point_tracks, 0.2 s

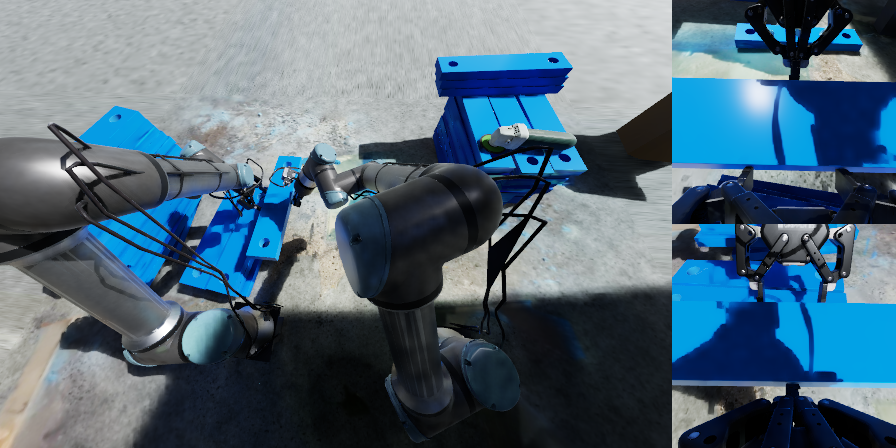R -178 -93 868, -46 38 80, 10 -87 48, 0. L -310 -99 890, 53 46 71, -10 87 -48, 88. Camera 940, -5 -41 -91
0: (303.5, 187.0, 0.772)
1: (293.5, 203.9, 0.863)
2: (294.4, 200.0, 0.873)
10: (240.5, 184.5, 0.804)
11: (261.0, 211.5, 0.864)
12: (267.7, 191.2, 0.916)

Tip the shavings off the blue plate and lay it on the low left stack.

0: (300.3, 188.6, 0.767)
1: (290.4, 204.8, 0.859)
2: (291.4, 200.7, 0.868)
10: (238.5, 185.7, 0.800)
11: (259.5, 212.2, 0.862)
12: (266.3, 191.3, 0.911)
